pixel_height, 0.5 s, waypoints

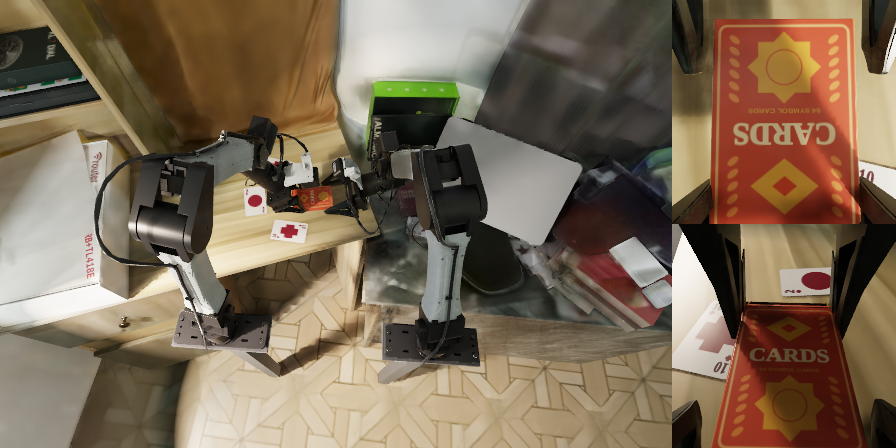R -11 794 486, -92 38 -10, -11 0 99, 80. L -82 795 481, 53 85 4, 11 -2 -99, 62. Camera 848, 1 89 46, 100 -1 0

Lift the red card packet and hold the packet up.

R328198047496502497460 L300198054500500501490
